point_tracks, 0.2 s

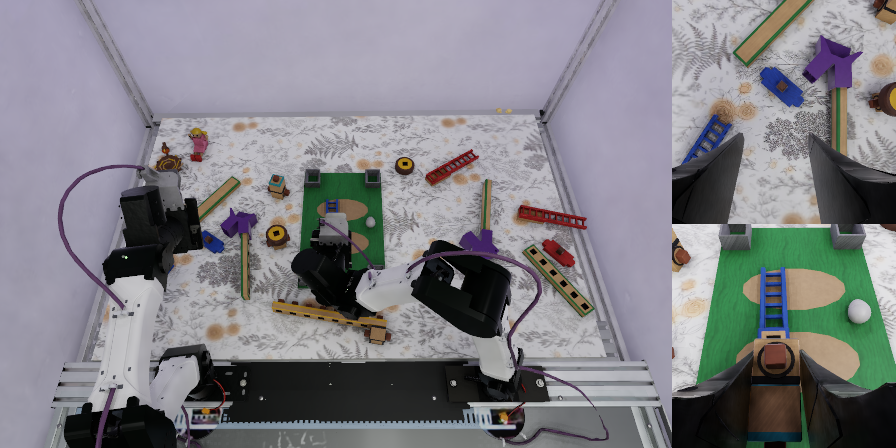R -6 32 999, 2 -71 70, 100 0 -3, 31. L -314 16 893, -7 -33 94, 99 -9 5, 52. Camera 944, -1 -51 -86
0: (331.6, 279.4, 0.915)
1: (322.2, 237.7, 1.000)
2: (344.2, 237.8, 0.998)
10: (167.2, 254.4, 0.780)
11: (201.8, 230.1, 0.895)
12: (166.8, 233.2, 0.891)

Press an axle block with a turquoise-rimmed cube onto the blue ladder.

0: (330.9, 278.6, 0.910)
1: (327.3, 237.5, 0.996)
2: (335.9, 237.4, 0.996)
10: (167.1, 254.4, 0.780)
11: (201.9, 230.1, 0.895)
12: (166.8, 233.2, 0.892)
